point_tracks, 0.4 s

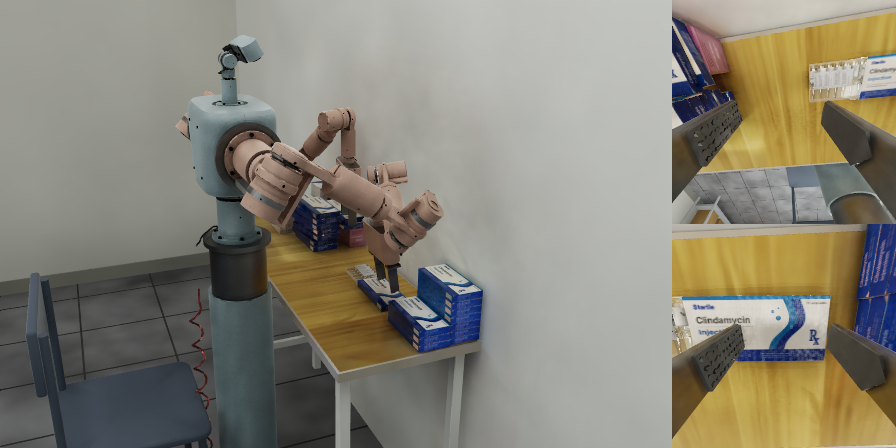R 149 166 1894, 16 91 39, 34 32 -88, 82. L 41 -25 2121, 1 93 37, 24 36 -90, 82. Camera 871, 0 -94 -34
0: (382.1, 244.3, 1.847)
1: (380.7, 274.6, 1.939)
2: (395.3, 288.7, 1.849)
10: (348.5, 180.9, 2.076)
11: (352.8, 221.9, 2.076)
12: (344.8, 210.9, 2.167)

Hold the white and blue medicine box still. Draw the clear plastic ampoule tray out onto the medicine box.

10: (348.1, 189.0, 2.022)
11: (356.3, 230.5, 2.020)
12: (345.1, 220.0, 2.111)
